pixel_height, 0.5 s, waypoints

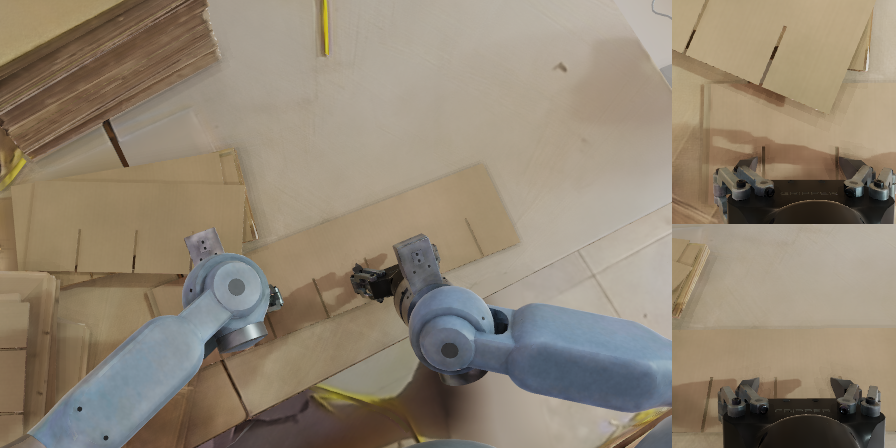R 68 1258 359, -20 83 52, 93 0 37, 79. L -142 1284 276, -6 99 13, 93 1 37, 88. Camera 1292, 0 95 31, 100 0 0

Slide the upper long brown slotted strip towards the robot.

R384256034500500500499 L245315008500500500487
